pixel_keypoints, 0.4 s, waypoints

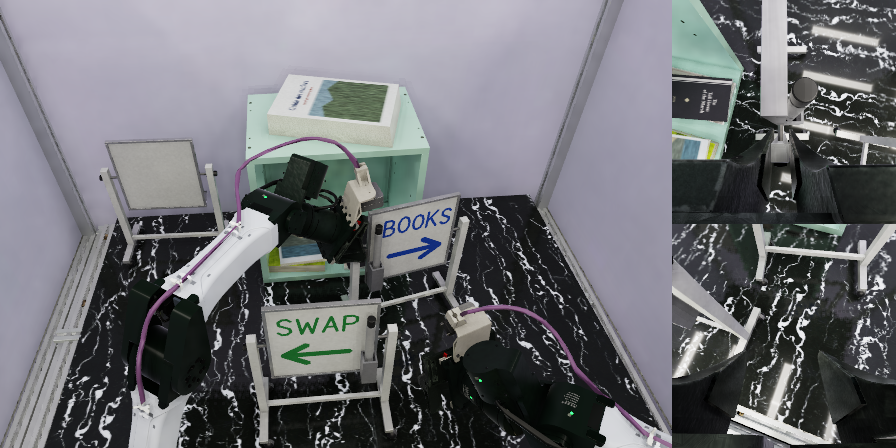R 177 245 872, -37 -21 91, 91 -28 30, 76. L 45 57 971, 80 24 55, 30 64 -71, 15. Camera 926, 0 -73 -68

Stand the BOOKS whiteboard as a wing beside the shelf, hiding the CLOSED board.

R632817461567764474622736466 L429521495488551493486540482
